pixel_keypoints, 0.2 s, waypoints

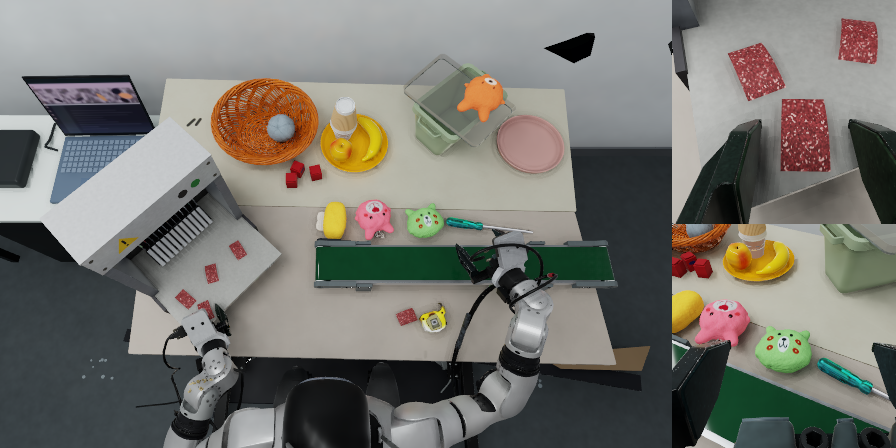R 289 34 852, -34 -63 70, 93 -35 14, 82. L -290 198 931, -39 -52 76, 89 -43 17, 48. Camera 1034, 0 -36 -93

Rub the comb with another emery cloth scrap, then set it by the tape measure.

R678589500619538500662512500 L382693512385623509359641511
